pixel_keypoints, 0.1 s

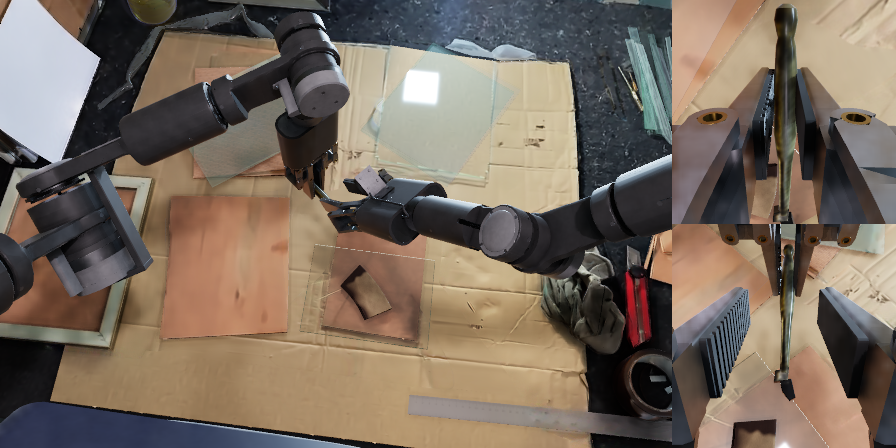R 6 -41 919, -48 -15 86, 72 -62 30, 38. L -35 -59 992, 1 44 90, 74 -61 29, 11. Camera 975, 0 -44 -90

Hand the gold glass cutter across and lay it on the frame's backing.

R550473500489477499519439501 L468377501479435499469445503
